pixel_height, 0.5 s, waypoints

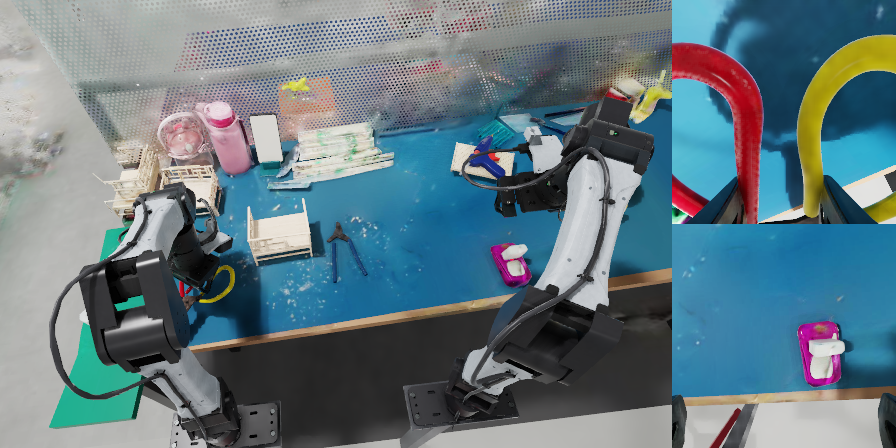R 330 580 438, -5 92 40, 99 1 11, 96. L -315 773 375, -7 99 -13, 89 0 -45, 38. Camera 847, -2 83 56, 100 2 0

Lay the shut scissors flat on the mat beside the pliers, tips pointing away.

R525202266500500500501 L240293074502596501462
